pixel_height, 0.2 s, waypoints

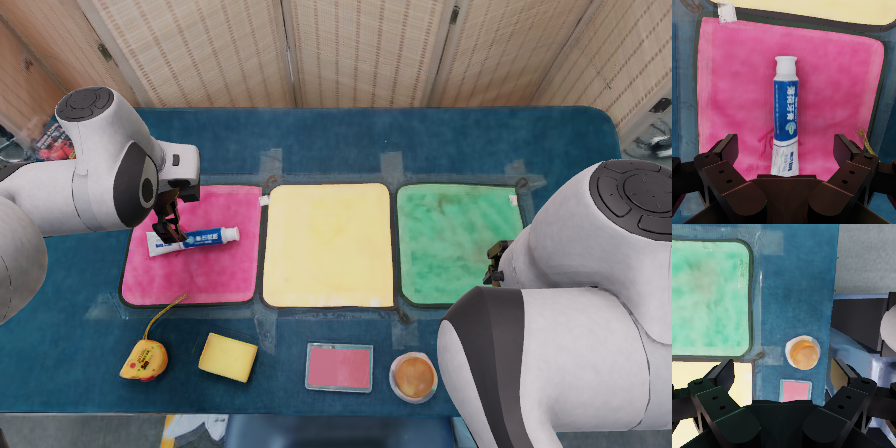R 204 570 120, 3 100 -2, 2 -2 -100, 85. L -315 729 345, 0 100 0, 12 0 -99, 85. Camera 859, -2 91 41, 100 2 0

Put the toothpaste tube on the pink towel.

done
